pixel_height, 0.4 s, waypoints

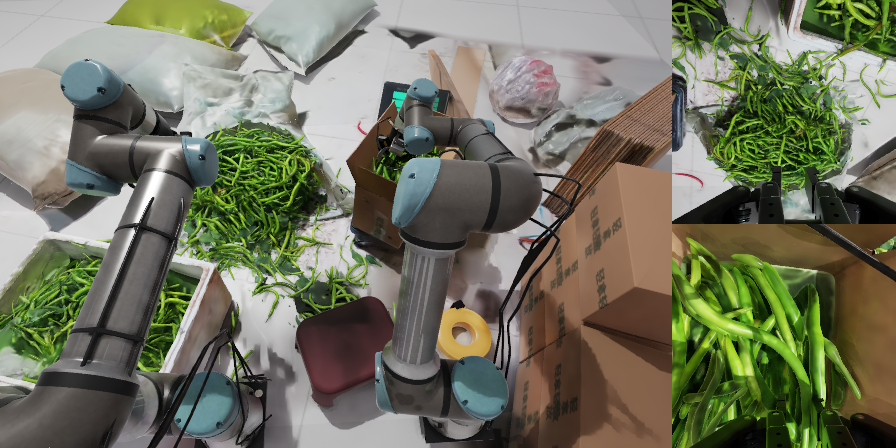R 174 897 870, -17 98 14, -91 -21 36, 25. L -373 608 620, -2 89 45, -100 0 -5, 25. Camera 1228, 0 82 57, 100 0 0

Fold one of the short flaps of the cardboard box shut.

R415118419505511483499 L175152621500500500499
